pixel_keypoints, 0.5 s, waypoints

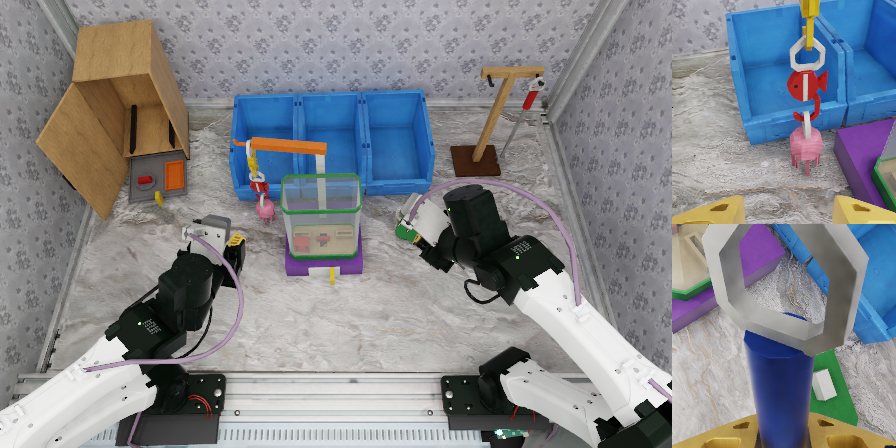R 162 15 846, -32 -17 93, 58 -81 6, 16. L -202 22 848, 15 -66 74, 98 19 -4, 34. Camera 943, 0 -49 -87

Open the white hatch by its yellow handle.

R627529491584514492590501490 L393621479429547480404542486
